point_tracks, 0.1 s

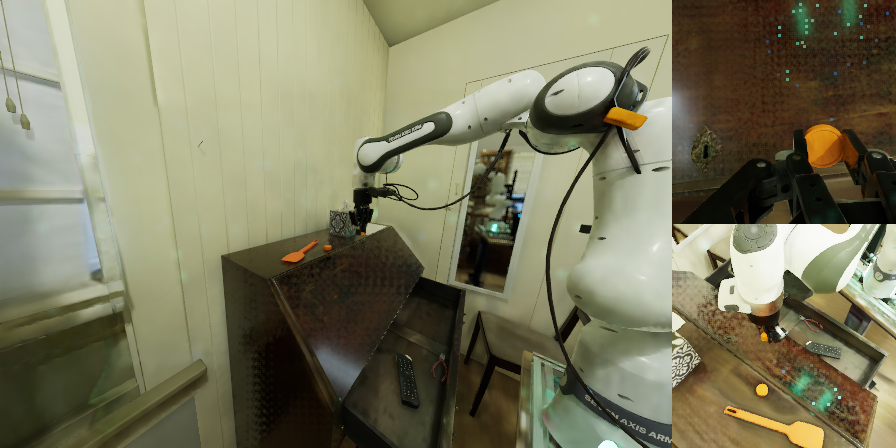R 100 30 756, -2 98 20, -68 14 -72, 30. Camera 642, 4 -98 -19
0: (362.4, 201.5, 0.732)
1: (364.5, 230.4, 0.774)
2: (357.3, 232.5, 0.738)

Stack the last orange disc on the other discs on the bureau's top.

0: (350.3, 198.1, 0.743)
1: (350.4, 227.5, 0.773)
2: (347.3, 228.1, 0.759)
